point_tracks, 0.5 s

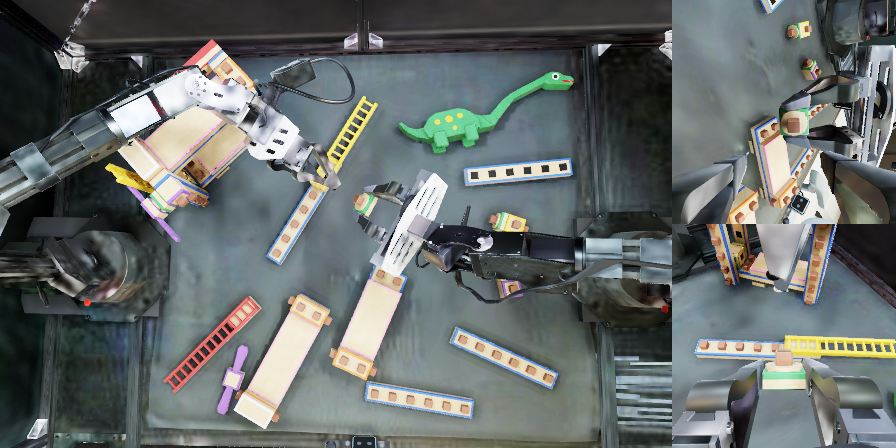R 44 -31 701, -62 -31 72, 49 -87 5, 30. L -20 -67 665, 72 43 54, 47 27 -84, 53. Camera 862, -6 -10 -99
0: (423.7, 228.8, 0.614)
1: (356.8, 218.3, 0.700)
2: (372.7, 190.1, 0.702)
10: (255.3, 133.6, 0.600)
11: (333.9, 182.8, 0.634)
12: (311.8, 173.4, 0.695)

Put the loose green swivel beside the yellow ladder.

0: (423.4, 228.3, 0.607)
1: (359.6, 209.0, 0.691)
2: (365.9, 197.6, 0.692)
10: (265.7, 137.0, 0.599)
11: (344.9, 186.0, 0.628)
12: (321.9, 178.4, 0.692)
